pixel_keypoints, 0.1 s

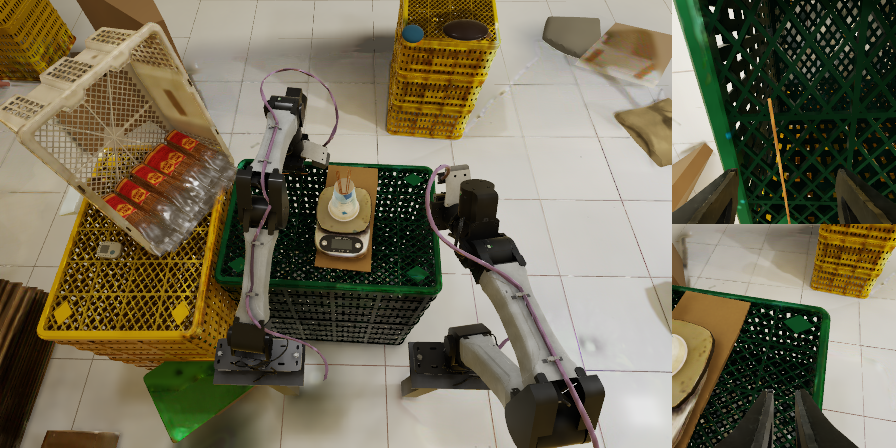R 233 -59 860, -12 -46 88, 99 -13 6, 11. L -113 -167 1103, 1 40 92, -13 91 -39, 51. Camera 958, -1 -46 -89

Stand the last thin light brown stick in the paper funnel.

R625497500596462500611459500 L456381497458437490463404498
